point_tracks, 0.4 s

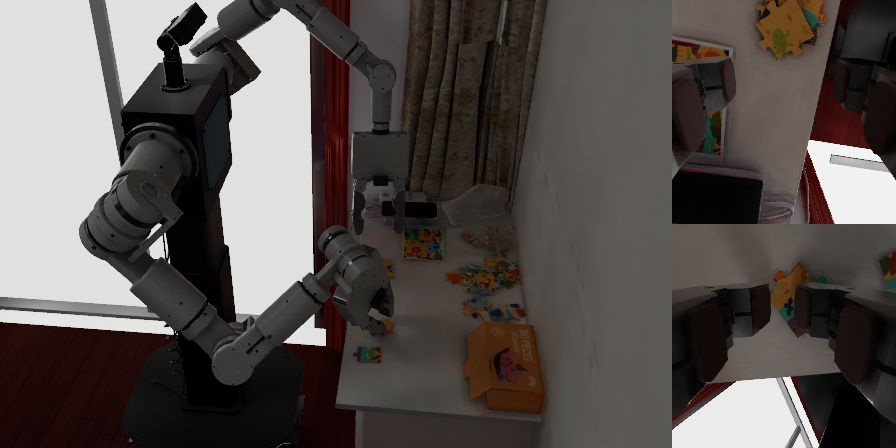R 118 244 1872, 27 48 83, -50 81 -31, 35. L 120 15 2105, 0 93 36, -100 1 -3, 101. Camera 1284, 0 -83 -56
0: (371.3, 301.5, 1.772)
1: (387.5, 310.9, 1.880)
2: (377.2, 329.3, 1.863)
10: (378.7, 189.4, 2.062)
11: (356.8, 229.5, 2.104)
12: (399.0, 229.0, 2.107)

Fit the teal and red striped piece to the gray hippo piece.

0: (371.5, 298.9, 1.755)
1: (390.0, 313.0, 1.858)
2: (370.4, 331.3, 1.841)
10: (378.7, 189.4, 2.062)
11: (356.8, 229.6, 2.104)
12: (399.0, 229.0, 2.107)
